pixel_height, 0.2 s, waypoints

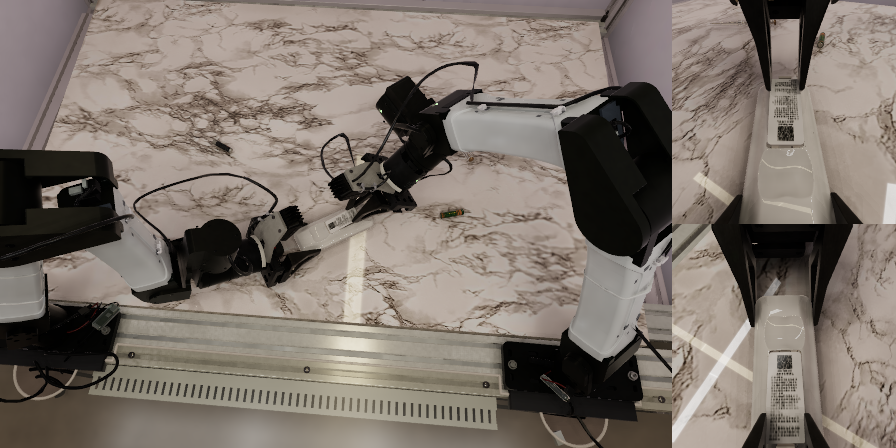R 31 673 328, -63 72 -29, -42 -1 91, 22. L -50 704 289, 83 37 41, 44 0 -90, 51. Camera 716, 0 91 41, 100 0 0

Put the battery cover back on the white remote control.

R353209042501500495493 L309242013499502499459
